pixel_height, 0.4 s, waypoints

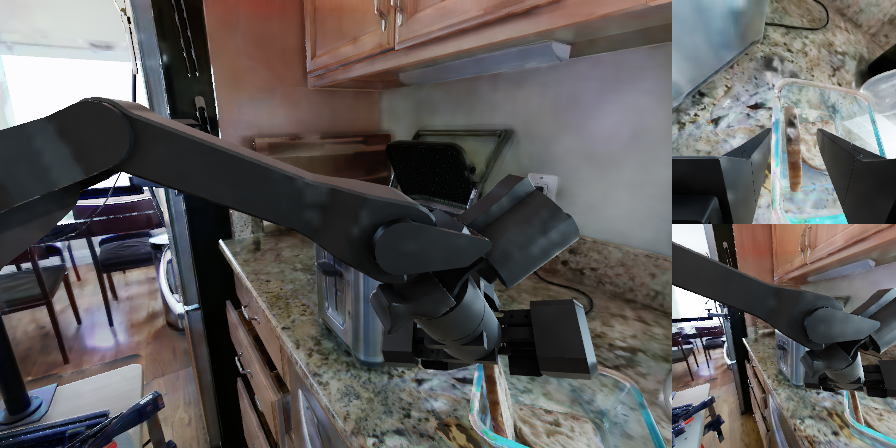R 166 256 304, 52 73 44, 83 -31 -47, 41. Camera 351, -1 29 96, 100 2 0

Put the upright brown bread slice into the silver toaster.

R492362090500500500499
